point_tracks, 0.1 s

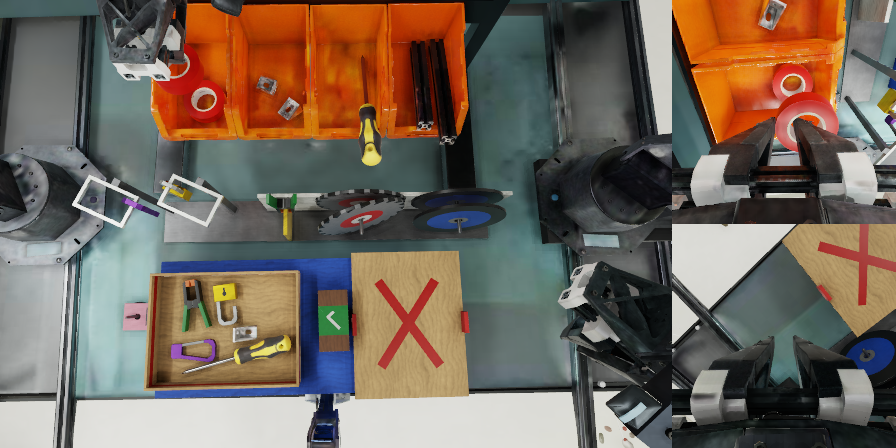R 272 128 431, -19 35 92, -77 -64 9, 20. L -193 -212 470, -1 16 99, -2 99 -16, 17. Camera 682, 2 -16 -99
0: (691.3, 327.5, 0.321)
1: (595.2, 351.2, 0.429)
2: (565.8, 327.6, 0.433)
10: (124.8, -30.0, 0.352)
11: (175.3, 63.3, 0.467)
12: (177.8, 35.6, 0.473)

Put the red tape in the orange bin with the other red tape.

0: (691.5, 327.4, 0.321)
1: (595.3, 351.2, 0.429)
2: (565.9, 327.6, 0.433)
10: (146.9, -6.4, 0.392)
11: (189.2, 68.3, 0.509)
12: (189.7, 54.2, 0.512)
